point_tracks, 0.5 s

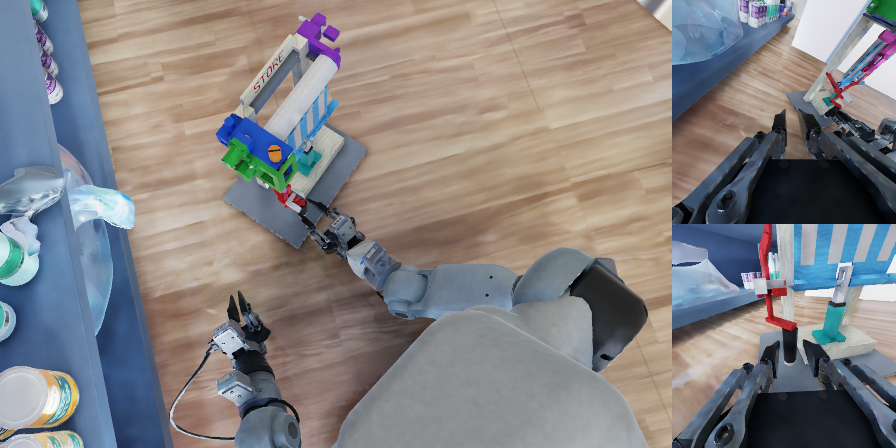R -66 -35 1397, -70 -58 42, 69 -70 20, 35. L -190 141 1245, -28 -69 67, 82 -53 -21, 17. Camera 1433, 0 -27 -96
0: (344.8, 240.6, 1.347)
1: (296.2, 216.6, 1.391)
2: (313.9, 198.9, 1.402)
10: (248.0, 349.0, 1.165)
11: (244.0, 292.8, 1.241)
12: (228.9, 302.6, 1.249)

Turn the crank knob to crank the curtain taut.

0: (344.5, 240.1, 1.348)
1: (301.8, 210.2, 1.396)
2: (308.3, 203.8, 1.400)
10: (248.0, 348.8, 1.164)
11: (244.0, 292.8, 1.241)
12: (229.1, 302.5, 1.249)
